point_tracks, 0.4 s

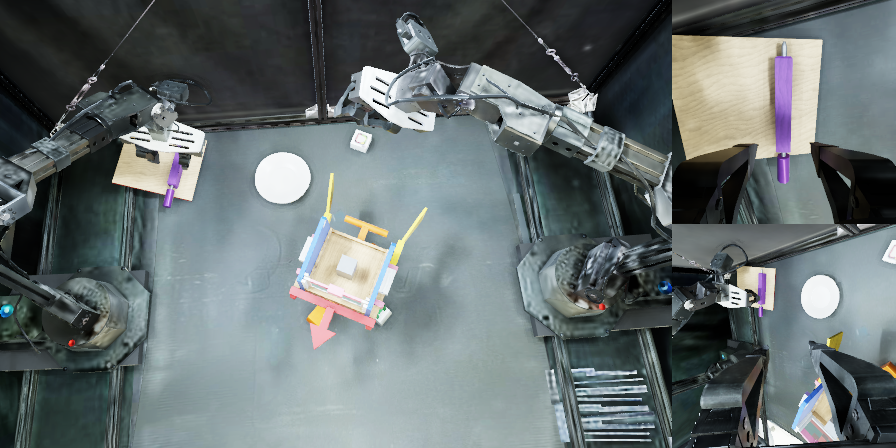R 21 -168 747, -65 -5 76, 74 19 64, 36. L -341 -126 995, -12 30 95, 98 17 7, 48. Camera 981, -1 -32 -95
0: (408.3, 104.5, 0.656)
1: (336.1, 109.4, 0.729)
2: (362.3, 121.5, 0.765)
10: (157.7, 135.1, 0.881)
11: (187.4, 165.7, 0.997)
12: (154.4, 160.0, 0.992)

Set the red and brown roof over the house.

0: (407.4, 104.2, 0.657)
1: (335.8, 109.6, 0.731)
2: (361.9, 121.5, 0.767)
10: (158.9, 136.4, 0.886)
11: (186.3, 166.1, 1.002)
12: (157.3, 161.1, 0.997)
